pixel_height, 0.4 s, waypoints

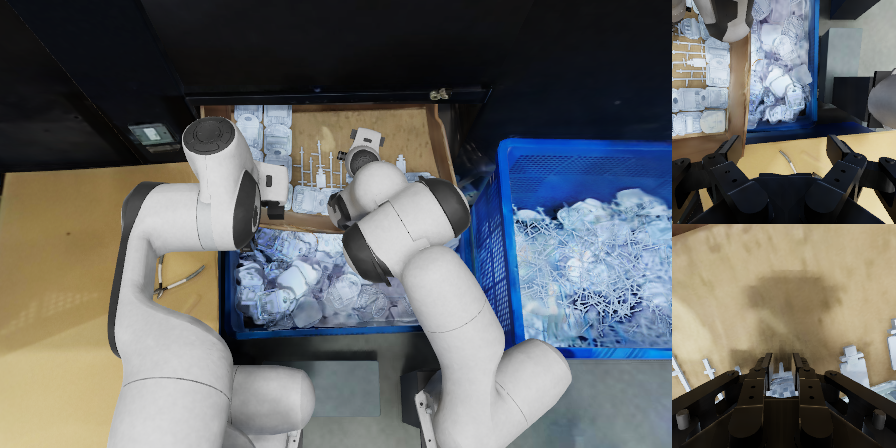R 59 1246 667, 0 86 50, 97 13 -22, 20. L -168 867 324, 1 100 -1, 1 -1 -100, 85. Camera 1622, -1 94 35, 100 1 0

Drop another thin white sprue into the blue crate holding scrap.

R358160376498499501480
